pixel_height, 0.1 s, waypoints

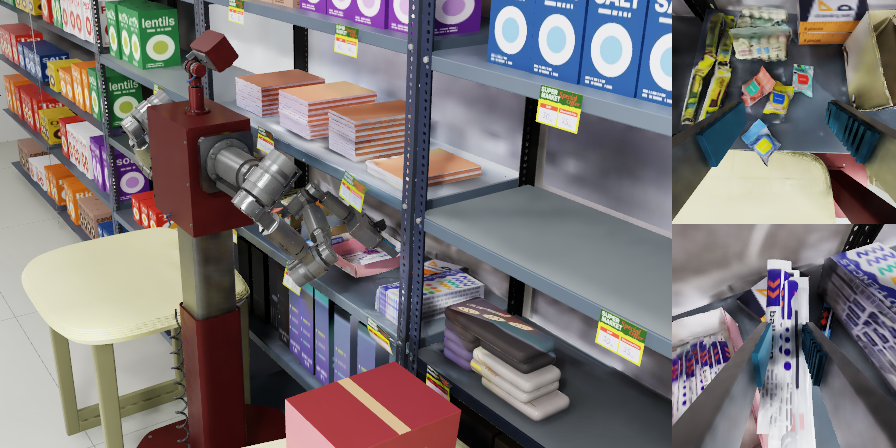R 161 988 2202, 74 67 13, 14 4 -99, 27. L -268 949 2647, 46 83 32, 58 -2 -81, 74. Camera 1091, 0 38 92, 100 0 0

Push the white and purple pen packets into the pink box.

R382228151510482486494 L256186142500500500500
